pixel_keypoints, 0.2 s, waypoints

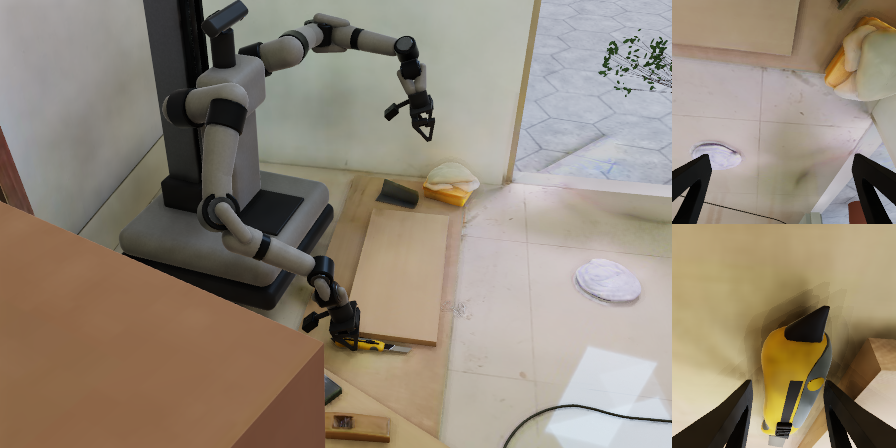R 47 303 1825, 33 79 51, 10 -57 82, 45. L 275 -280 2111, 32 79 52, 7 -57 82, 89. Camera 1309, 0 -83 -56

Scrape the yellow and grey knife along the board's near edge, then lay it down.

R504623499517689498520659501 L581308500
